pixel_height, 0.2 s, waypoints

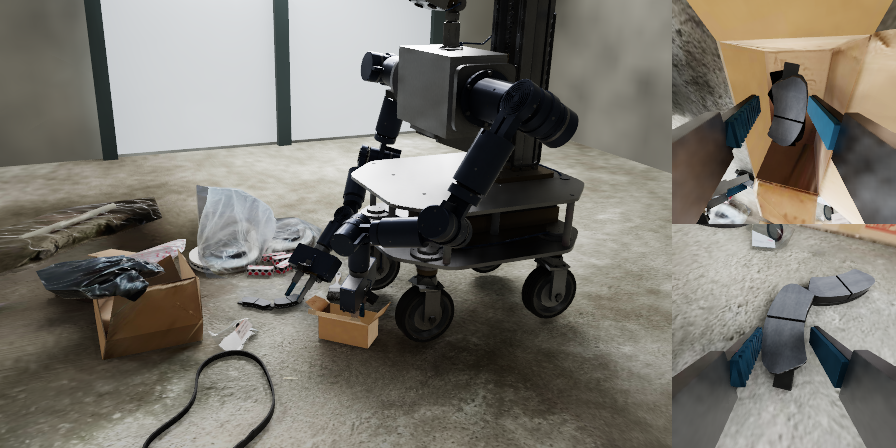R -128 916 1871, -50 67 -54, -75 -3 66, 43. L 61 882 1656, 1 98 22, -39 20 -90, 45. Camera 944, 0 34 94, 100 0 0

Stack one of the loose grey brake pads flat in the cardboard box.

R294289052501491502457 L357310093500500500498
